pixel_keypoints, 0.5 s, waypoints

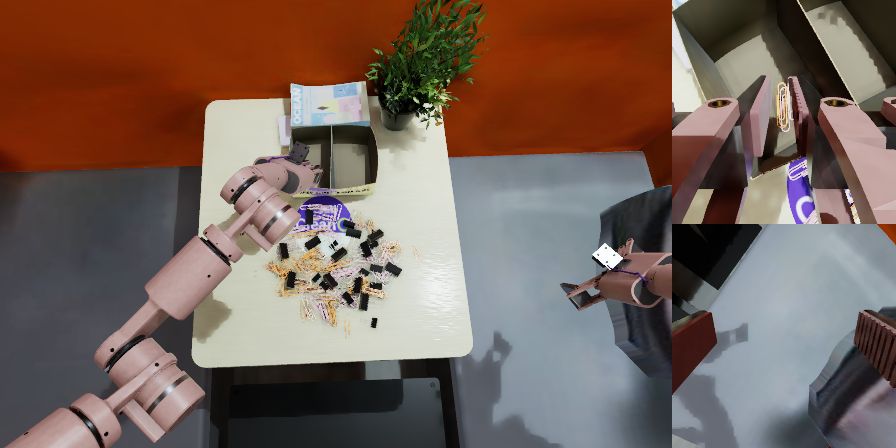R 440 85 844, -5 4 100, 76 -64 6, 81. L -53 -114 958, 24 -19 95, 89 43 -14, 14. Camera 943, 2 -34 -94

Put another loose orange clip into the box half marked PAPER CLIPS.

R789578500 L433425419467424428448410430
